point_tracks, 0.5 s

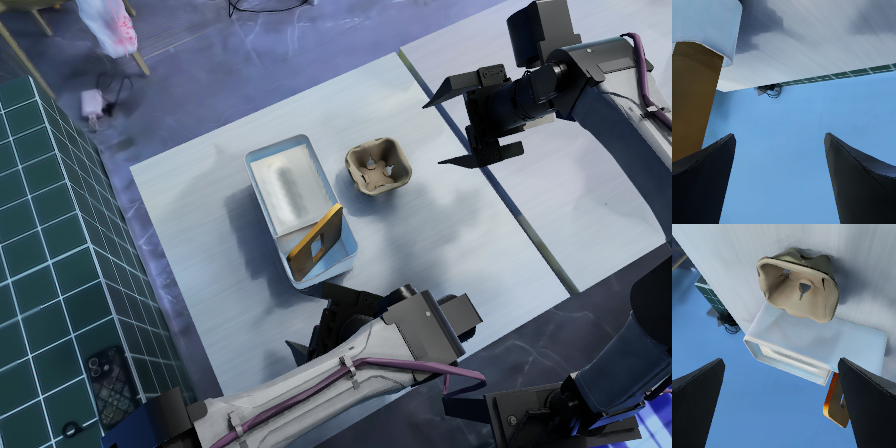R 164 -143 690, -40 7 91, 29 96 5, 86. L -45 134 623, -44 3 90, -26 95 -16, 67. Camera 762, 0 -35 -94
0: (497.7, 108.1, 0.581)
1: (431.8, 98.9, 0.688)
2: (450.5, 164.8, 0.693)
10: (343.3, 336.0, 0.515)
11: (295.5, 350.4, 0.616)
12: (312.7, 289.1, 0.630)

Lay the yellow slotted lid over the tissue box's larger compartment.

0: (500.0, 106.8, 0.572)
1: (432.7, 96.4, 0.678)
2: (451.7, 163.4, 0.686)
10: (371.3, 324.1, 0.530)
11: (304.1, 319.5, 0.622)
12: (341.2, 270.9, 0.641)
